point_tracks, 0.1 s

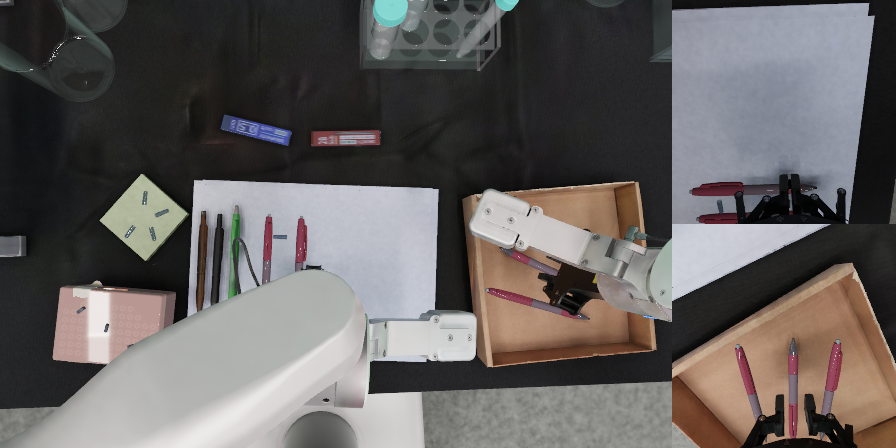R 256 52 552, -1 3 100, 42 -91 4, 19. L -28 95 559, -2 4 100, -5 100 -4, 3. Camera 594, 2 -4 -100
0: (617.5, 276.5, 0.432)
1: (548.3, 284.0, 0.551)
2: (561.8, 253.4, 0.552)
10: (308.7, 321.2, 0.439)
11: (312.0, 313.6, 0.559)
12: (313.0, 294.4, 0.560)

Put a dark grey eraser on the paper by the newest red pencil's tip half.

0: (617.5, 276.6, 0.432)
1: (548.1, 284.3, 0.551)
2: (561.9, 253.2, 0.553)
10: (308.8, 319.4, 0.451)
11: (311.9, 311.2, 0.571)
12: (312.8, 294.7, 0.572)
